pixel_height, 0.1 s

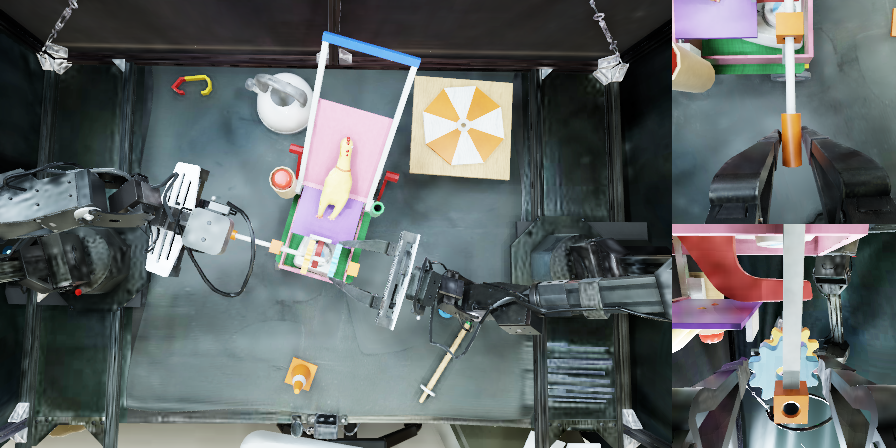R 17 649 -7, -96 3 29, -29 0 -96, 50. L -166 635 41, 47 87 -14, -27 -1 -96, 14. Camera 855, 2 100 8, 100 -2 0

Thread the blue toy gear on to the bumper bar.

R341264208500499501486 L226232221500500499486
